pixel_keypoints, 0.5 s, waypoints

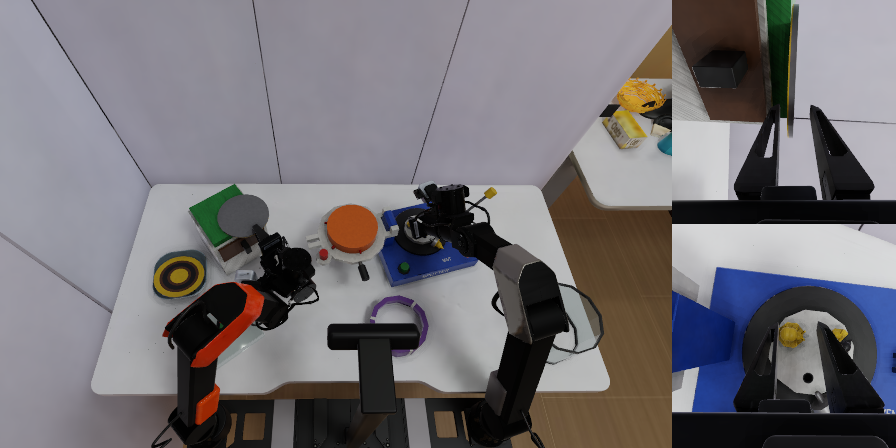R 211 -17 1008, -30 -18 94, 92 -32 23, 31. L -187 17 905, -60 -65 47, -3 -57 -82, 24. Camera 943, 2 -53 -85

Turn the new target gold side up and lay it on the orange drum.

R605503500570496499589484501 L446558505418500507420513501
